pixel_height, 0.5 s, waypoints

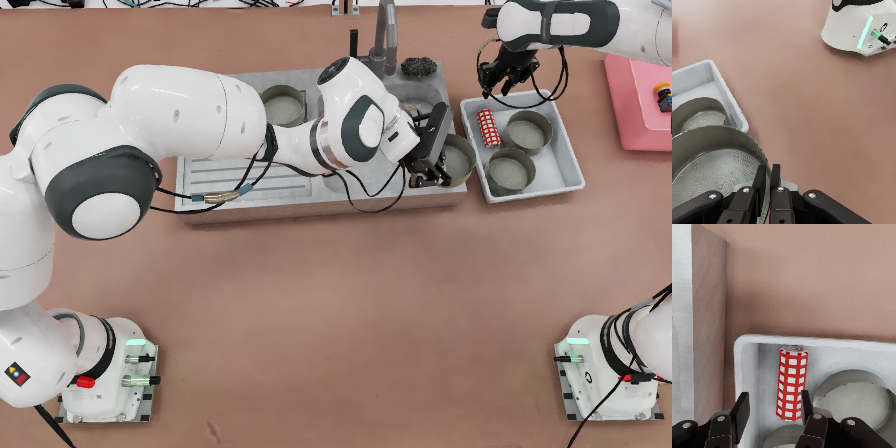R 379 911 695, -8 99 -10, 97 10 22, 47. L 222 862 435, 67 71 -23, -37 5 -93, 9. Camera 1037, -1 93 36, 100 1 0

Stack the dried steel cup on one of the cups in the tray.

R492110201541444526499 L444180175500500500491
